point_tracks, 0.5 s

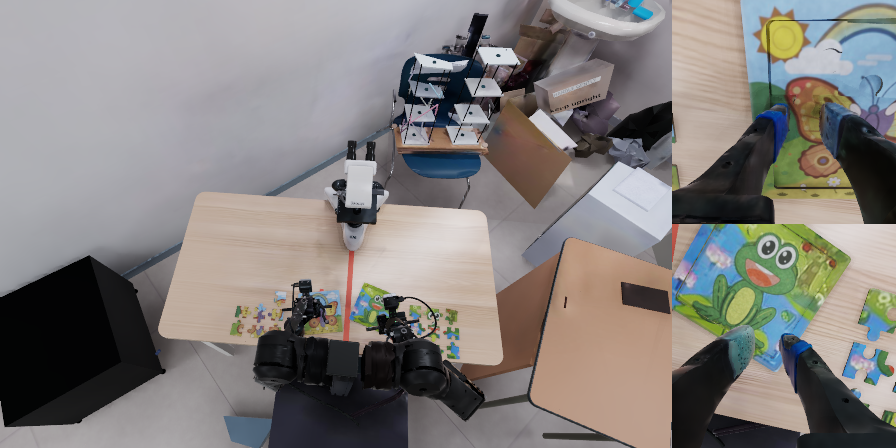R 170 307 1220, -8 -4 100, 99 -15 7, 20. L -98 305 1309, -2 27 96, 100 -7 4, 20. Camera 1319, 1 -46 -89
0: (395.9, 328.2, 1.100)
1: (381.3, 317.4, 1.218)
2: (393.0, 315.4, 1.221)
10: (306.7, 308.2, 1.193)
11: (314.0, 309.3, 1.310)
12: (302.8, 310.2, 1.308)

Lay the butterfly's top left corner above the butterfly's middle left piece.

0: (396.0, 328.2, 1.100)
1: (381.1, 317.5, 1.218)
2: (393.2, 315.4, 1.221)
10: (306.7, 308.1, 1.195)
11: (312.9, 309.5, 1.312)
12: (303.5, 310.2, 1.310)
